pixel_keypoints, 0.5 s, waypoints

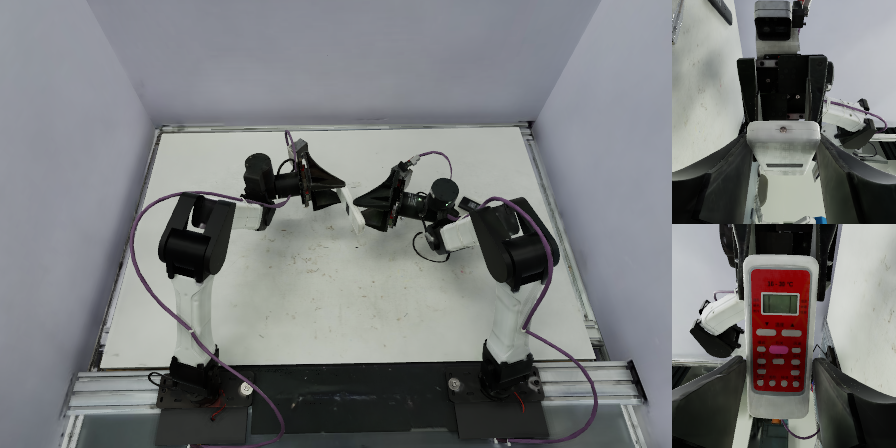R 53 -35 942, -97 -20 10, -2 53 85, 53. L 7 -80 969, 98 -16 9, -1 -53 -85, 54. Camera 950, -2 -52 -85

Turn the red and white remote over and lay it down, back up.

R576493500526458490523494510 L452461499503438507503459491
